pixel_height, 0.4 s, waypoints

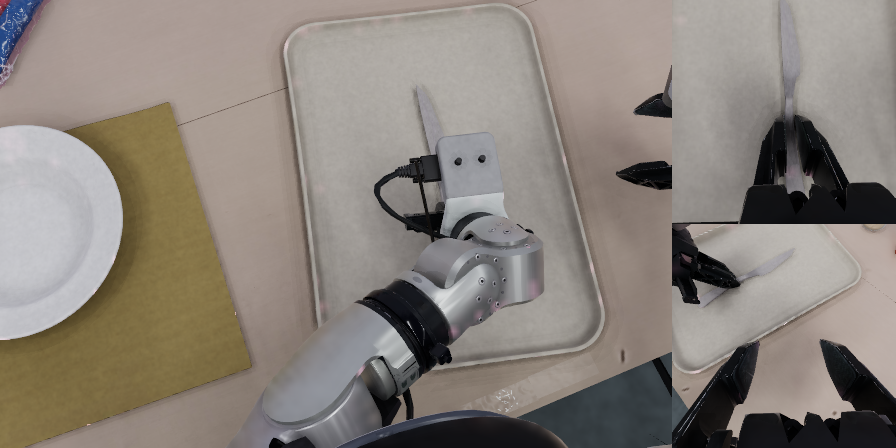R 277 612 287, -62 74 24, 37 1 93, 66. L 112 675 241, -8 83 55, 99 1 13, 11. Camera 689, 0 95 32, 100 0 0

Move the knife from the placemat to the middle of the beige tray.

R639142076498494495499 L451211014500500500529
